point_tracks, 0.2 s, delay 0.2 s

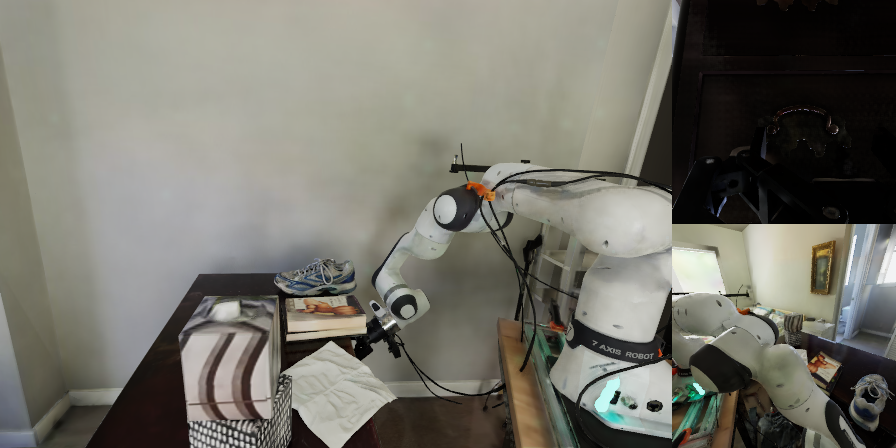R 20 447 1135, -83 55 3, 13 25 -96, 89. Camera 507, 5 -96 -26
0: (370.5, 333.6, 1.131)
1: (339.5, 342.9, 1.187)
2: (344.2, 362.6, 1.083)

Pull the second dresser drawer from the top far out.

0: (361.8, 337.8, 1.141)
1: (330.6, 345.6, 1.195)
2: (334.5, 365.7, 1.091)
